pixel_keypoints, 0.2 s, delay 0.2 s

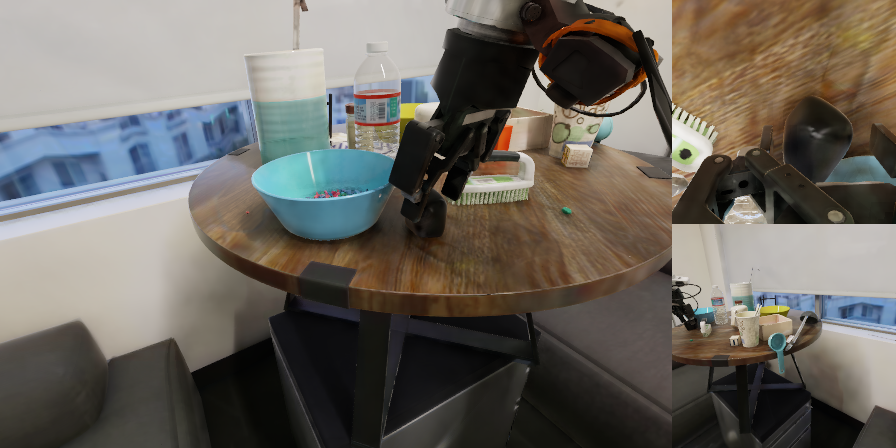R 104 -21 358, -13 78 61, -74 33 -58, 70. Camera 193, -6 -88 -47

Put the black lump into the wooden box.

R630316531612459524567496538
